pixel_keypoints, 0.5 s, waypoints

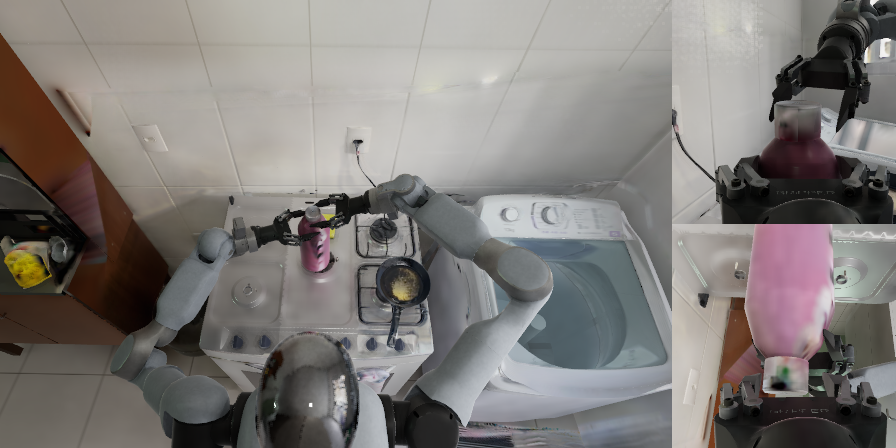R -68 -23 1097, -90 21 38, -2 86 -51, 64. L -68 -5 1136, 93 -24 29, 36 78 -51, 80. Camera 1190, 2 -56 -83

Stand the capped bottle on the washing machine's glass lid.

R511455511474469504481502501 L441512500482509509475486491
